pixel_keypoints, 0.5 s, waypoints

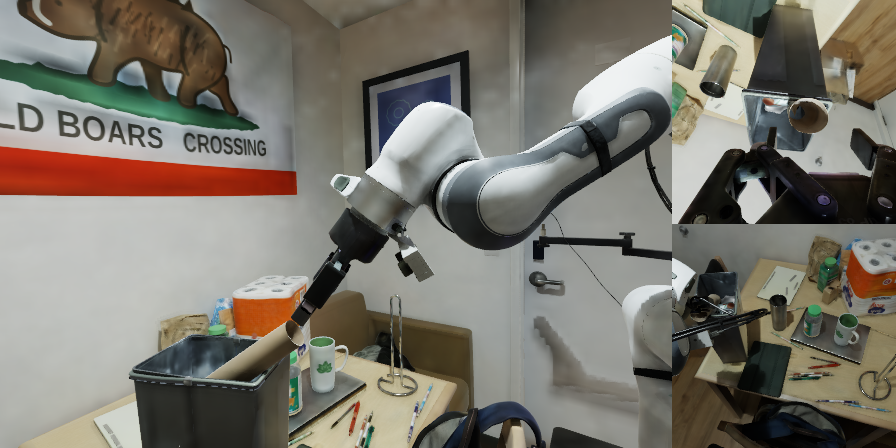R -47 129 487, -57 81 15, -13 9 -99, 76. Camera 602, -3 -100 -5

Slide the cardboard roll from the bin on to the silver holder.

R495584525459656521442698525
